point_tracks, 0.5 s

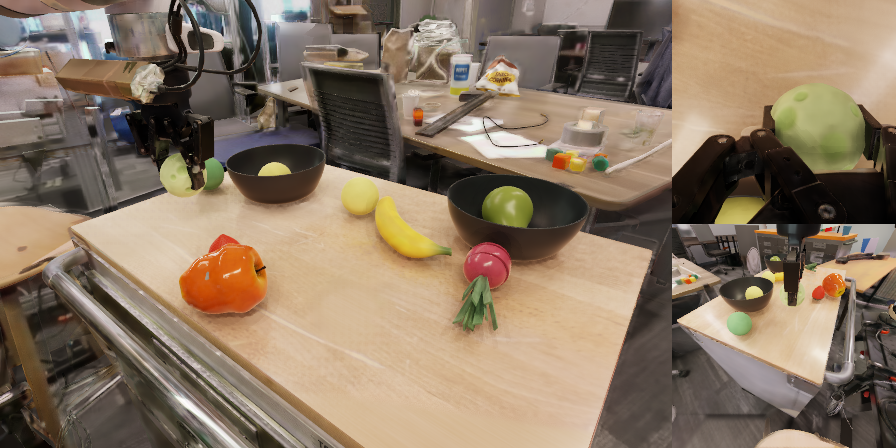R -225 -65 598, 4 88 47, -89 -18 42, 56. Camera 292, -3 -88 -47
0: (163.6, 95.4, 0.542)
1: (202.2, 183.3, 0.582)
2: (164.5, 176.2, 0.614)

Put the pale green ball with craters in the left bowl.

0: (171.0, 71.4, 0.541)
1: (199.4, 159.2, 0.590)
2: (180.5, 156.6, 0.605)
